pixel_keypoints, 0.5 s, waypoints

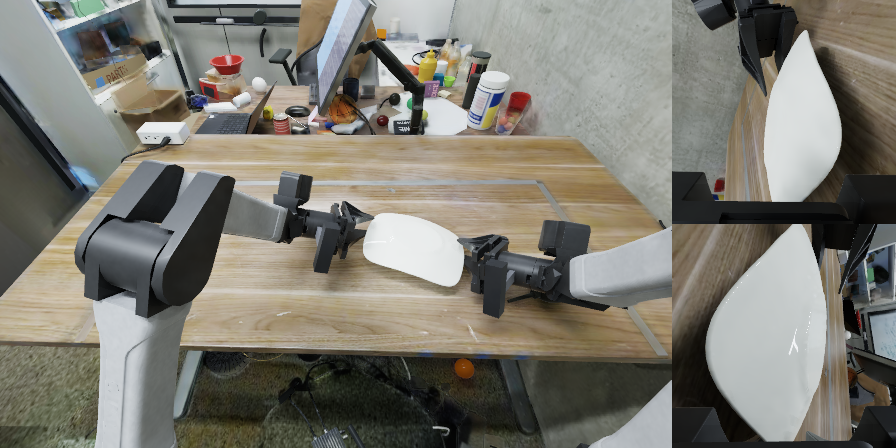R 274 53 645, -70 -14 70, -11 -95 -30, 34. L 68 0 663, 96 16 24, -24 88 41, 34. Camera 542, -1 -69 -73

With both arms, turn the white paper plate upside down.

R700563503637552506638523505 L470499533518523534524496539
